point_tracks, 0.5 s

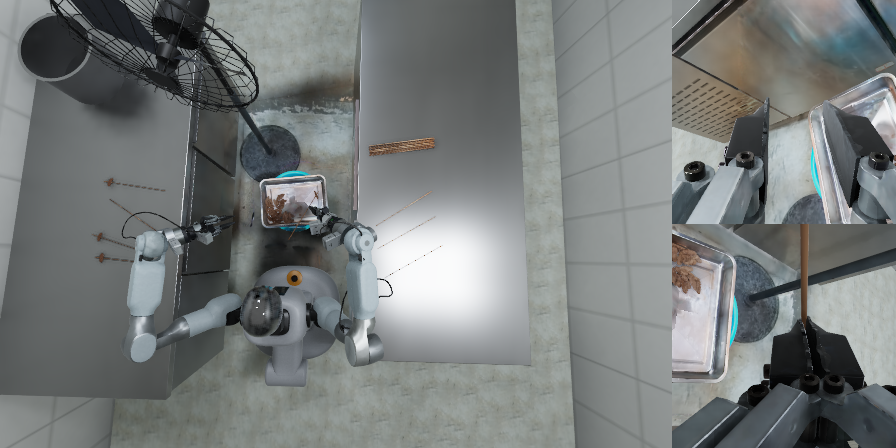R -102 -66 1184, -61 -43 67, -12 -79 -60, 2. L -420 -18 1216, 81 -32 48, -2 82 57, 27. Camera 2109, 0 -11 -99
0: (327.9, 220.1, 1.104)
1: (310.6, 209.7, 1.191)
2: (309.6, 205.1, 1.178)
10: (202.2, 229.3, 1.158)
11: (233.7, 224.4, 1.229)
12: (231.6, 214.8, 1.202)

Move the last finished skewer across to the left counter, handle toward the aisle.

0: (317.2, 215.4, 1.121)
1: (297.4, 206.0, 1.198)
2: (296.6, 201.8, 1.185)
10: (206.8, 224.4, 1.138)
11: (239.3, 220.1, 1.202)
12: (237.1, 210.4, 1.173)
